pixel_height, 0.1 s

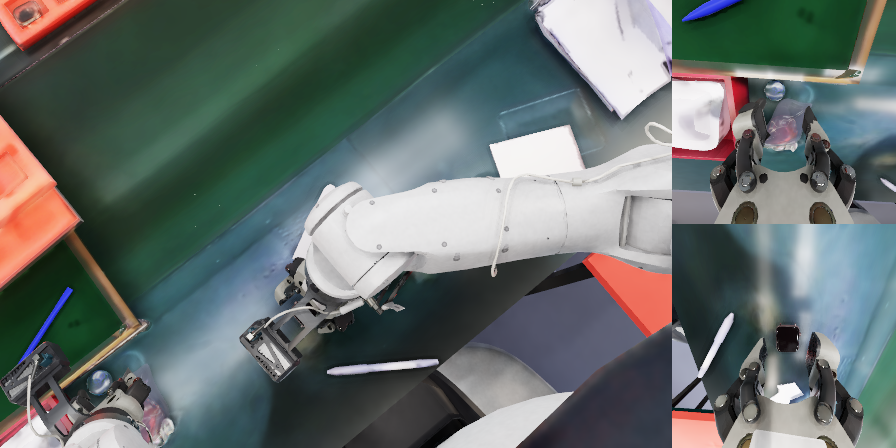R -37 878 51, -26 94 -24, -68 0 73, 56. L -284 865 -55, -28 91 30, 73 0 69, 47. Camera 909, 0 98 19, 100 0 0

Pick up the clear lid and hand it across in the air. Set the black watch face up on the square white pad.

R309308021500500500497 L105391034505497505495
